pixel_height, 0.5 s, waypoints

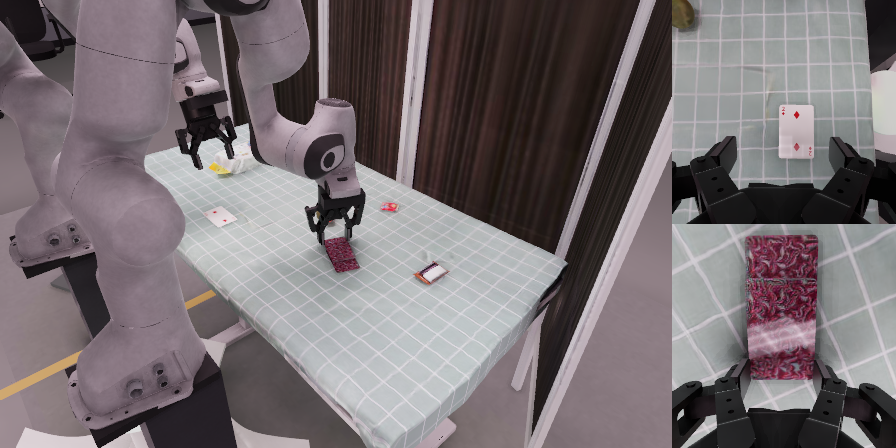R -4 659 913, 0 100 1, -96 0 -28, 52. L -299 532 1054, 23 93 -27, -75 0 -66, 76. Camera 679, 0 56 83, 100 0 0

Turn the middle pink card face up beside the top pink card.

R329211086530492517490 L227158157476500479499
